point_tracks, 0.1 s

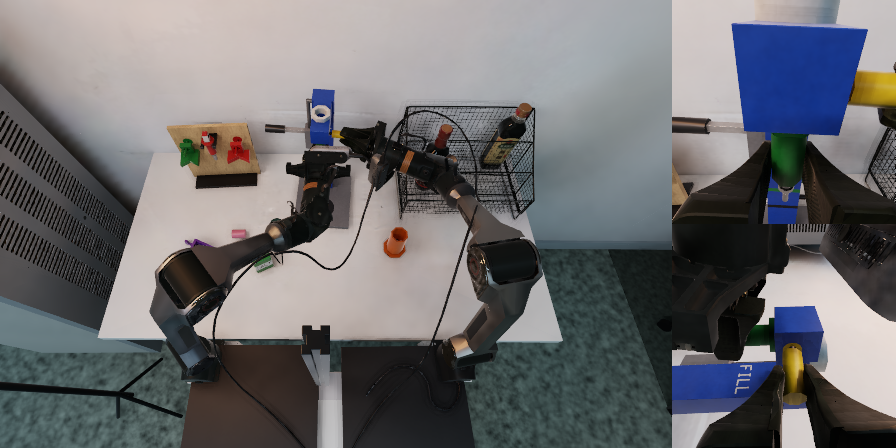R 23 -193 796, -90 -41 14, 5 -43 -90, 15. L -36 -178 849, 5 -79 61, 100 5 -1, 20. Camera 965, 2 -46 -89
0: (396.8, 157.2, 0.778)
1: (345.8, 141.6, 0.812)
2: (347.0, 131.2, 0.780)
10: (316.8, 185.1, 0.776)
11: (329.3, 148.7, 0.849)
12: (312.5, 147.8, 0.850)

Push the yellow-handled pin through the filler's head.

0: (394.1, 156.6, 0.780)
1: (343.3, 139.4, 0.806)
2: (344.1, 132.8, 0.786)
10: (316.8, 185.1, 0.776)
11: (326.5, 148.5, 0.849)
12: (315.2, 148.0, 0.850)
